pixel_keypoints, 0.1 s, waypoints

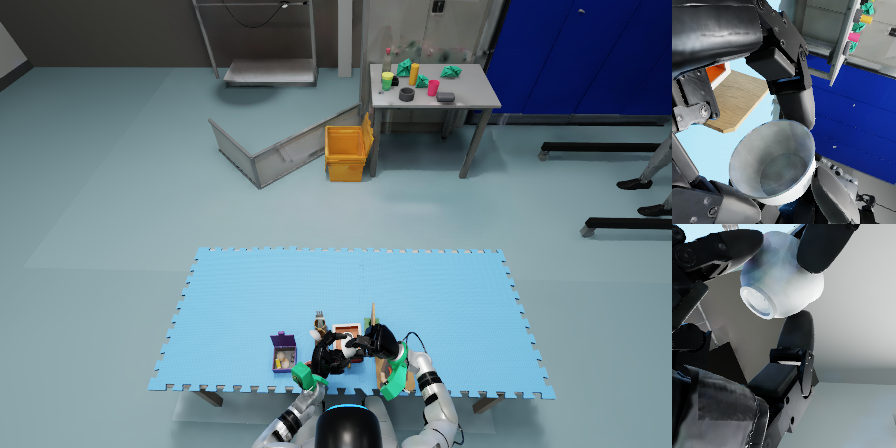R 46 359 943, -90 19 39, -41 -63 -65, 46, tips -4 55 136, -6 110 134, -43 38 56. L 29 361 949, 90 -38 -23, 21 81 -55, 53, tips 8 -55 135, 5 -115 137, -38 -38 67. Camera 1182, -3 -64 -77

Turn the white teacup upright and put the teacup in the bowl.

R556682501521694508509676491t499490501i499506500 L474702501511691514508677488i500500500
